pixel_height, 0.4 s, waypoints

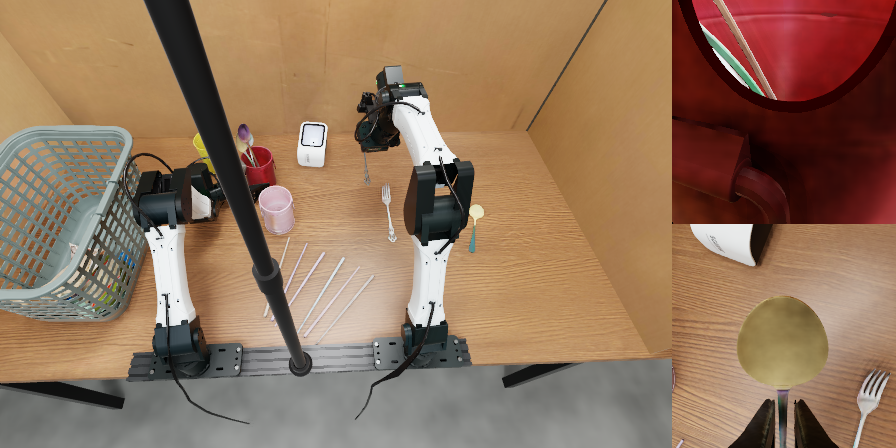R 84 652 669, -30 89 34, 94 20 29, 9. L -235 821 713, 78 15 60, 61 -2 -79, 89. Camera 852, 1 84 55, 100 -1 0

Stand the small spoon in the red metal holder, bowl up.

R304122261540472516491 L258177031500500500495
